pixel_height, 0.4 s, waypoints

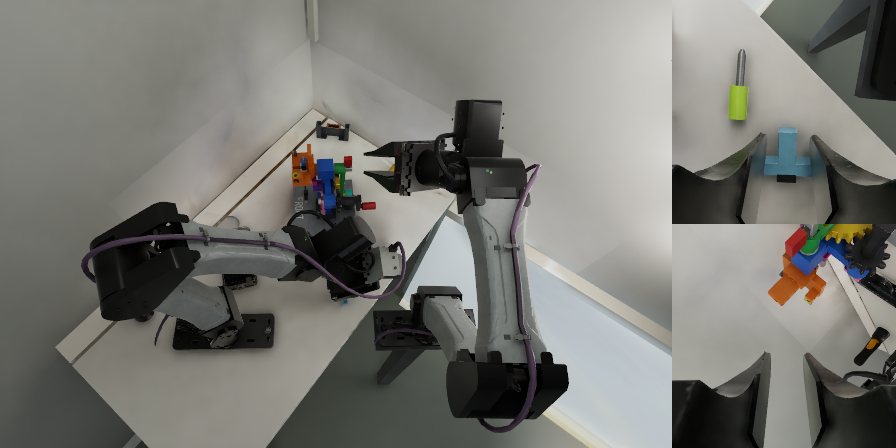R 70 557 412, -56 61 56, -1 68 -74, 26. L 48 817 284, 56 82 6, 8 2 -100, 35. Camera 837, 1 88 47, 100 -1 0

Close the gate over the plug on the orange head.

R374163280500500500500 L355285020500500500465
